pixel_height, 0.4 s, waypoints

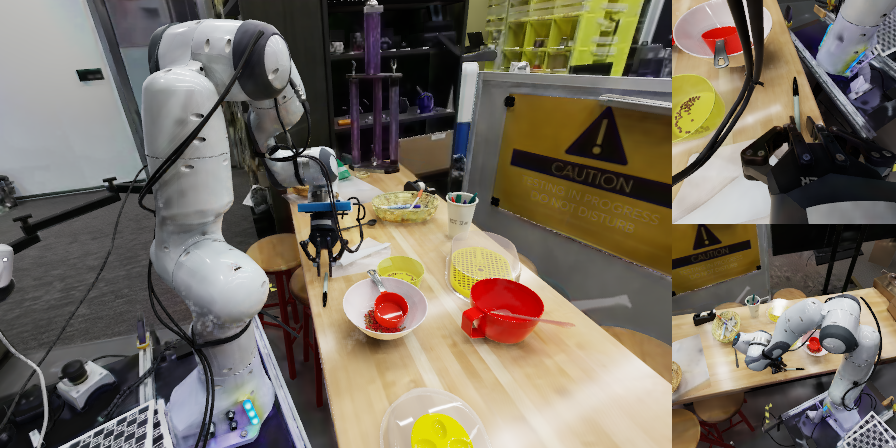R -60 526 723, -2 77 -64, -100 0 3, 26. Camera 551, -3 47 88, 100 6 0

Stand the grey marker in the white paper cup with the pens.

R325276013500498501501
